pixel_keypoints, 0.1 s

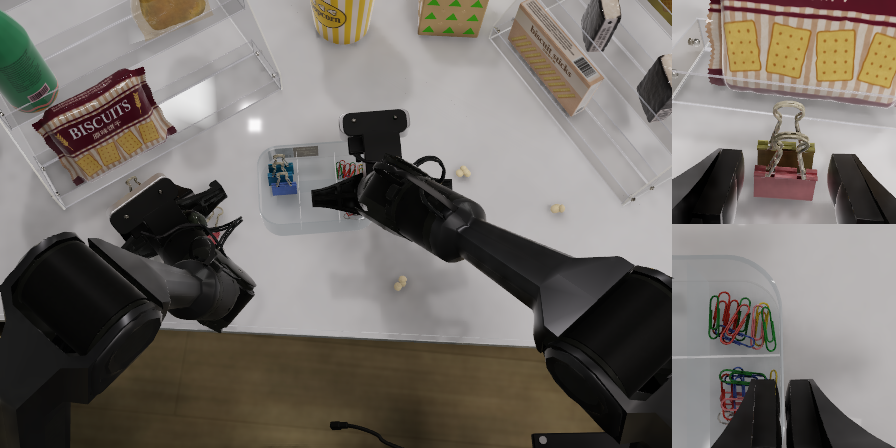R 49 -40 880, -3 -6 100, 100 -7 2, 2. L -242 -29 898, -56 -49 67, 78 -58 23, 41. Camera 850, 0 -36 -93

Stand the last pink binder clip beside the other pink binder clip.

R549456500532454500546452500 L351539500333444500290488499
